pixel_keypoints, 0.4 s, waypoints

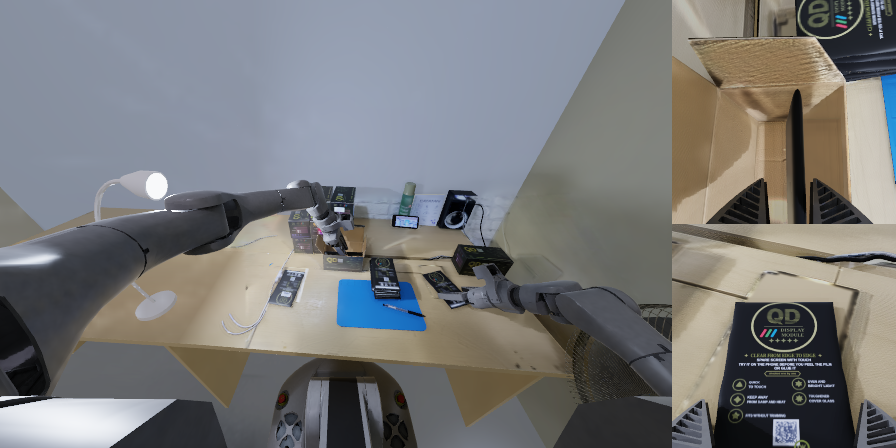R 460 270 742, -18 29 94, 96 -14 22, 103. L 41 122 840, 37 65 66, -7 73 -68, 30. Base. Camera 644, 0 -84 -54

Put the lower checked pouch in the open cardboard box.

R643605500605607503626598498 L499516500509550494509532505 B500500500
